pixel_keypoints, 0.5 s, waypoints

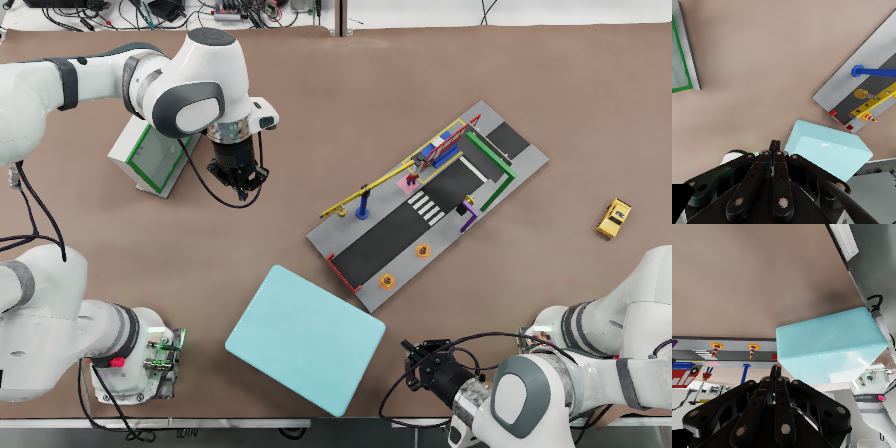R 152 261 851, -47 -26 84, -73 65 -21, 0. L -202 -64 867, -6 60 80, 98 20 -8, 0. Camera 1045, -1 -34 -94

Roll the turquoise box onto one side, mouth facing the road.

R605742573570696564566702565 L398421546416483531406483532
